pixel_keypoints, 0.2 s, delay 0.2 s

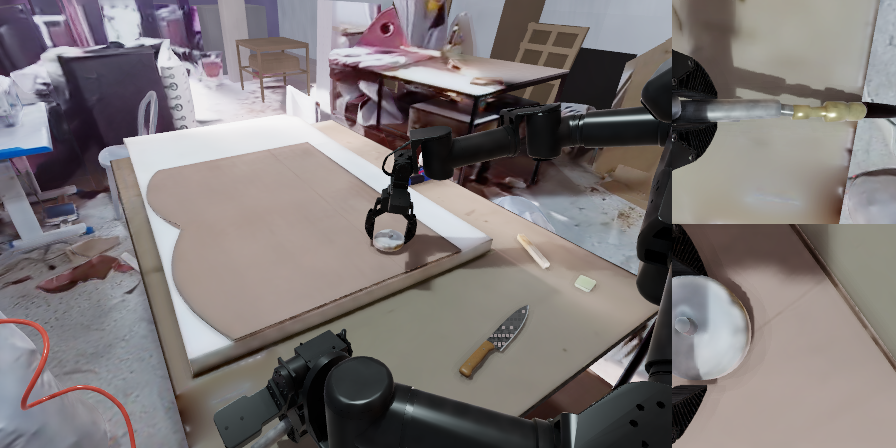R 152 48 1133, -9 84 54, -99 -13 5, 90. L -78 342 664, -21 67 71, -56 -68 48, 21. Camera 716, 0 -85 -53

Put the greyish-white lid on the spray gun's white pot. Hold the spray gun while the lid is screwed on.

R569449469573506472549501470 L463719493452759482458774495
